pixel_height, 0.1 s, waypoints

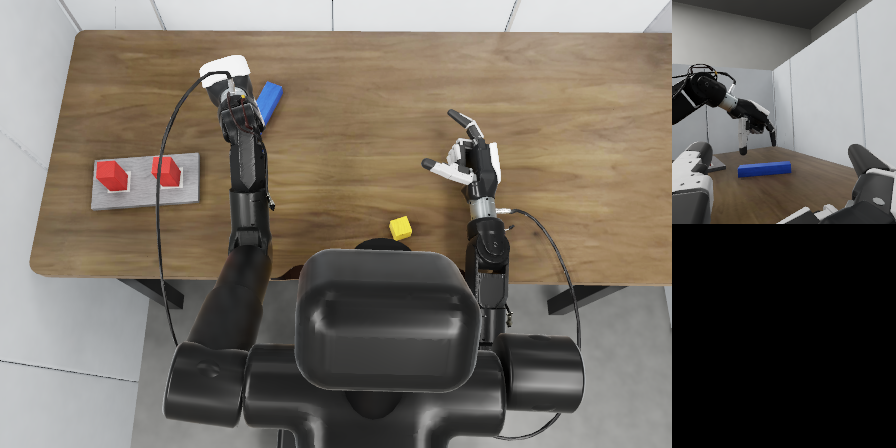R 187 938 492, -81 -37 45, 46 6 89, 105, tips -4 73 186, -4 199 180, -14 122 115, -33 124 111, -52 127 109. L -187 984 603, 20 97 11, -32 -4 95, 96, tips 9 81 184, 7 196 178, 17 124 114, 36 124 110, 55 127 108. Camera 1065, -1 95 32, 100 2 0

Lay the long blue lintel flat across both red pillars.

L256103065500500498507t500501500i500499500
